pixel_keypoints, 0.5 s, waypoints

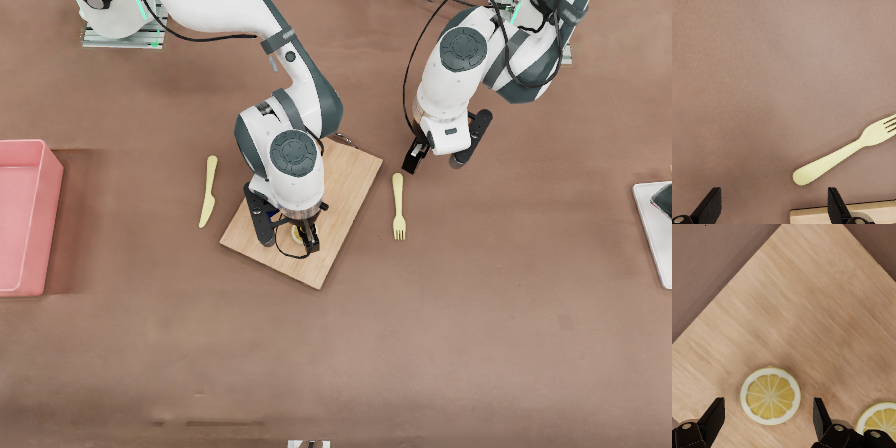R -67 8 1069, -2 32 95, -31 -90 30, 76. L 179 -148 1070, -1 33 94, -53 80 -28, 88. Camera 1057, 2 -33 -94

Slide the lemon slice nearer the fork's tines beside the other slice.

R470488527478549523465485525 L595352500571427500597365501
